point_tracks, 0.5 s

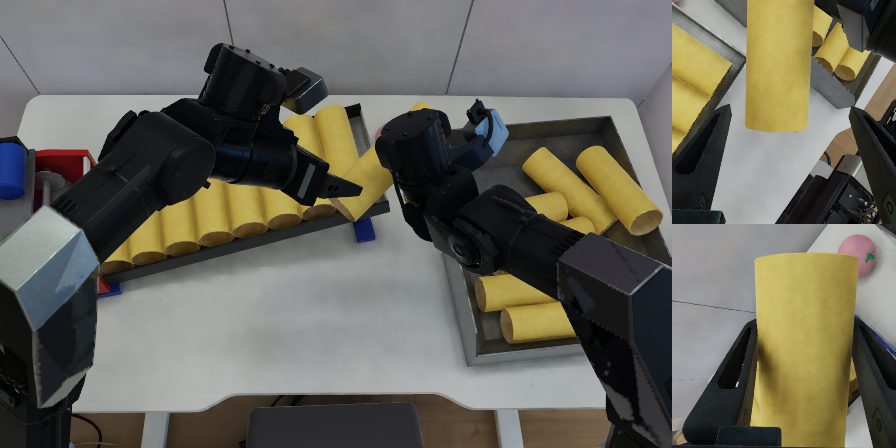R 100 -111 737, -2 -54 84, 58 68 45, 54. L -4 -58 674, 69 8 72, 62 45 -64, 77. Camera 863, 1 -47 -88
0: (427.0, 182.9, 0.636)
1: (397.2, 117.9, 0.720)
2: (426.6, 160.1, 0.753)
10: (252.9, 159.2, 0.587)
11: (358.6, 192.3, 0.643)
12: (308.5, 160.4, 0.705)

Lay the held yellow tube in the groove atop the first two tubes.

0: (423.4, 186.1, 0.632)
1: (394.1, 123.0, 0.718)
2: (418.8, 157.5, 0.747)
10: (255.2, 159.0, 0.592)
11: (360.2, 193.5, 0.647)
12: (310.3, 161.0, 0.710)
